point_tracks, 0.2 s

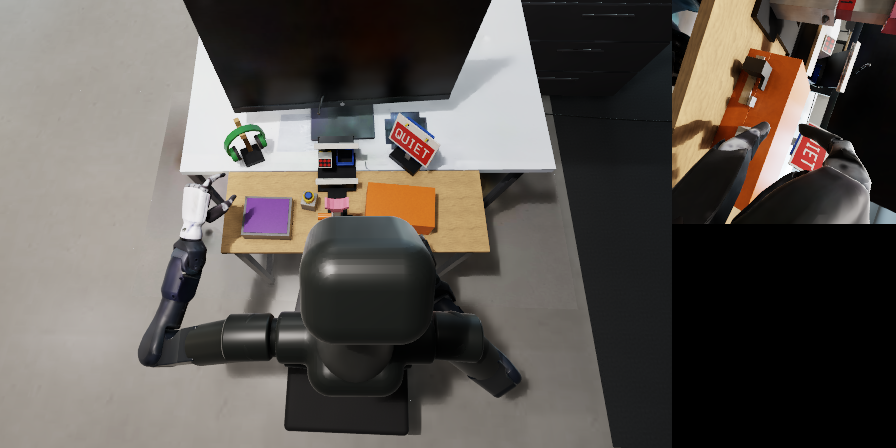R 176 35 1073, -35 -68 65, -33 -55 -76, 28, tips 16 93 171, 17 138 186, 0 92 117, -19 97 119, -36 103 117. L -291 -100 979, 69 -55 47, -26 -80 -55, 58, tips -5 84 166, -4 156 177, 10 97 113, 24 100 112, 41 104 109. Camera 1138, -1 -31 -95
0: (416.2, 266.8, 0.996)
1: (397.7, 240.2, 1.092)
2: (394.2, 231.6, 1.055)
3: (0.016, 0.093, 0.171)
4: (0.017, 0.138, 0.186)
5: (0.000, 0.092, 0.117)
6: (-0.019, 0.097, 0.119)
7: (-0.036, 0.103, 0.117)
10: (187.6, 210.3, 0.922)
11: (220.9, 173.9, 0.957)
12: (233.2, 198.7, 1.000)
13: (-0.005, 0.084, 0.166)
14: (-0.004, 0.156, 0.177)
15: (0.010, 0.097, 0.113)
16: (0.024, 0.100, 0.112)
17: (0.041, 0.104, 0.109)

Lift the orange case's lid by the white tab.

0: (419.6, 271.0, 1.008)
1: (402.1, 242.9, 1.102)
2: (401.4, 232.9, 1.060)
3: (0.016, 0.094, 0.171)
4: (0.017, 0.137, 0.186)
10: (187.6, 210.4, 0.922)
11: (220.7, 173.4, 0.956)
12: (233.5, 199.1, 1.001)
